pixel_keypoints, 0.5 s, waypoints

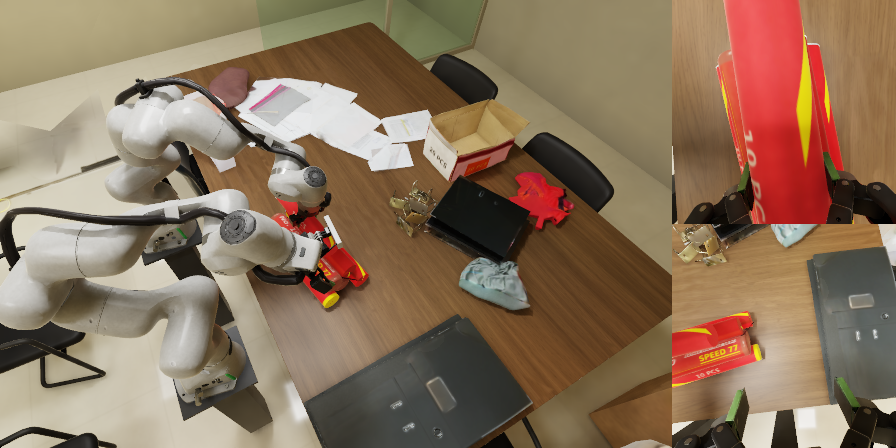R -32 124 969, 43 35 83, 47 70 -54, 88. L -114 -14 1424, -15 37 92, 83 -45 32, 67. Camera 1363, 0 -59 -81

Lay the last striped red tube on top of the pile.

R464553500478548500497596500 L476483502477496499466506506
